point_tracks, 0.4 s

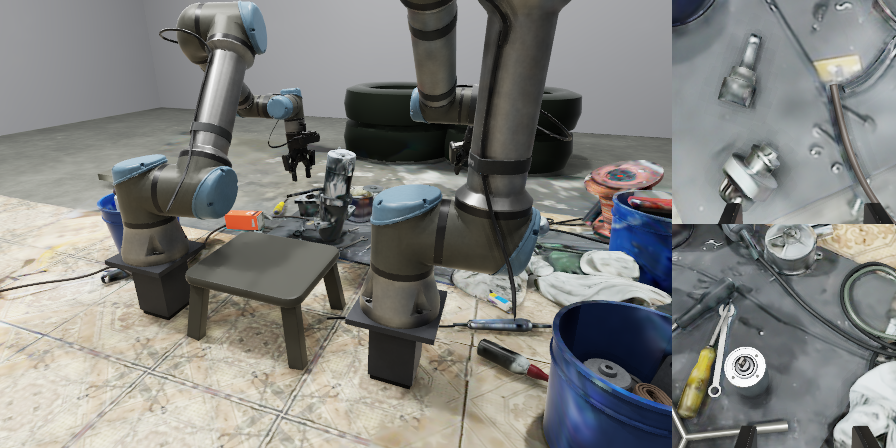R 358 -149 1124, -4 61 79, 99 -5 9, 49. L -130 -176 1556, 10 95 30, -72 28 -63, 63. Camera 620, 0 -92 -40
0: (480.6, 135.7, 1.028)
1: (454.1, 170.1, 1.120)
2: (478.5, 169.2, 1.127)
10: (297.6, 146.1, 1.520)
11: (293.2, 180.0, 1.529)
12: (310.0, 175.6, 1.582)

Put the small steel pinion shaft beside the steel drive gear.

0: (480.6, 135.7, 1.028)
1: (454.0, 170.1, 1.120)
2: (478.6, 169.1, 1.127)
10: (279.6, 132.0, 1.488)
11: (275.2, 166.8, 1.498)
12: (292.9, 162.7, 1.551)
